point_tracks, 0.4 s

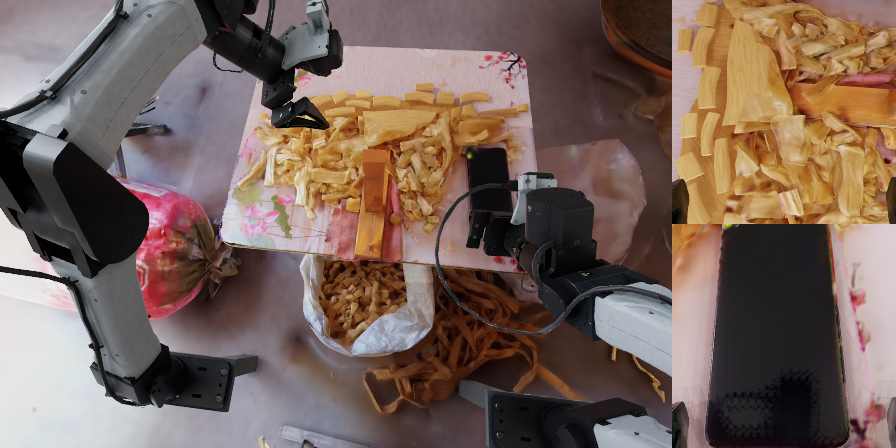R 294 -12 604, 7 -39 92, 100 4 -5, 98. L -22 -203 537, 69 22 69, -2 96 -28, 97. Camera 611, -5 -33 -94
0: (532.6, 248.2, 0.494)
1: (467.5, 216.2, 0.607)
2: (535.2, 218.8, 0.601)
10: (257.1, 52.5, 0.454)
11: (320.6, 128.0, 0.520)
12: (323.3, 64.9, 0.553)

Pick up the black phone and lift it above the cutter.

0: (527.1, 235.8, 0.507)
1: (465.2, 209.0, 0.623)
2: (532.3, 211.5, 0.614)
10: (257.2, 52.3, 0.454)
11: (320.6, 128.2, 0.520)
12: (323.3, 64.4, 0.553)
